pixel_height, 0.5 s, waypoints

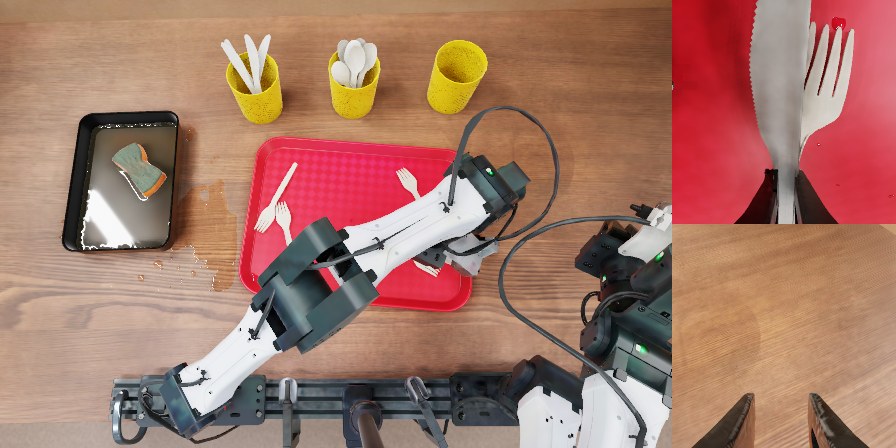R 405 628 184, 39 51 77, 89 1 -45, 26. L 126 748 194, -22 98 3, -39 -6 -92, 10. Camera 790, -1 96 29, 100 1 0

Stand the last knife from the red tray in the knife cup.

R619229162500499500501 L421240065503500494490
